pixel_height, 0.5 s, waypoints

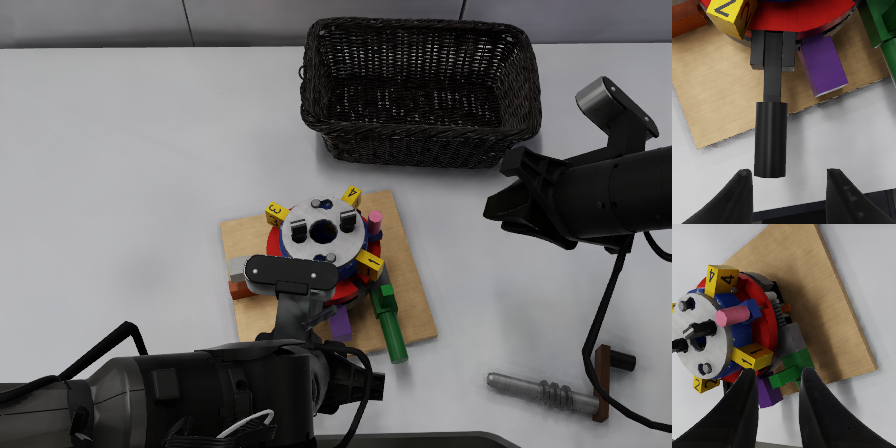R 156 491 293, -52 79 33, 78 59 -18, 19. L -22 573 178, 8 92 38, 99 -3 -14, 30. Camera 698, 1 87 50, 100 -1 0

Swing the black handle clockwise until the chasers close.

R505212208499500500501 L304361107500499502501
